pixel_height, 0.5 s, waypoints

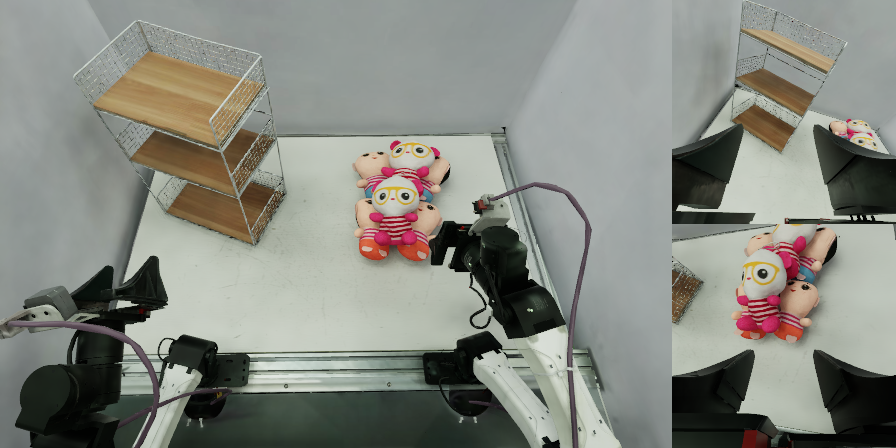R 251 727 380, -15 47 87, 98 17 8, 73. L -333 561 246, -12 -18 98, 95 -32 6, 86. Camera 968, 0 86 51, 100 0 0

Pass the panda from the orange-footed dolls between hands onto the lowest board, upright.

R434244199488492504500 L126268407
